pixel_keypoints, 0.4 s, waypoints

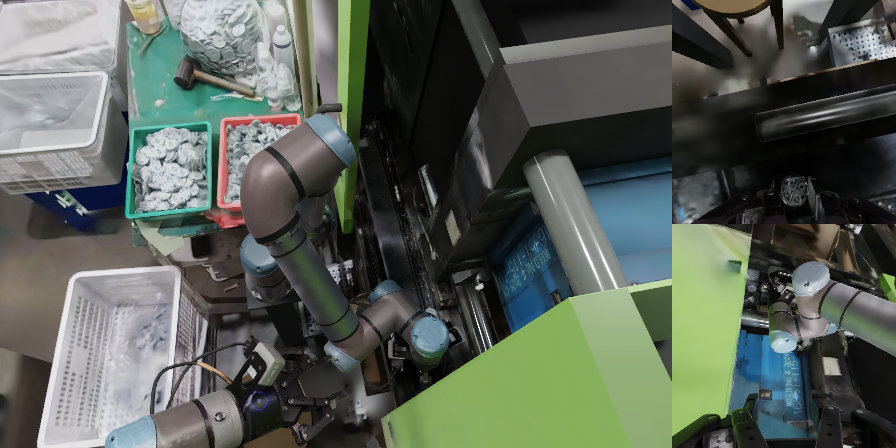R -6 239 728, 78 -12 61, -43 -81 39, 52. L 231 364 1220, 13 45 89, 6 -90 44, 29. Camera 1318, 0 -43 -90

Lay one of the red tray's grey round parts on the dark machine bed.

R430768499505759500488698497 L588668458586666464586703459
